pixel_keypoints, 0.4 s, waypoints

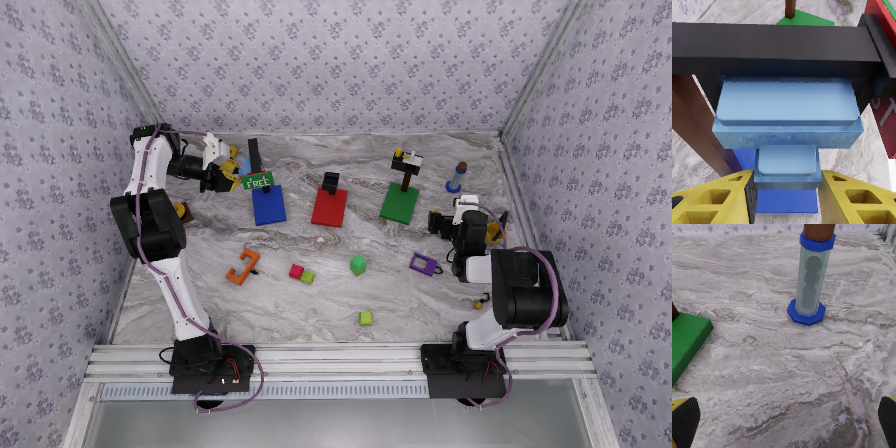R 334 -29 1041, 9 -54 83, 100 5 -8, 93. L -255 -125 964, 86 12 50, 19 83 -52, 31. Camera 957, -1 -50 -86

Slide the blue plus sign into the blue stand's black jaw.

R626521500597484500638486500 L357413500406437504405419497
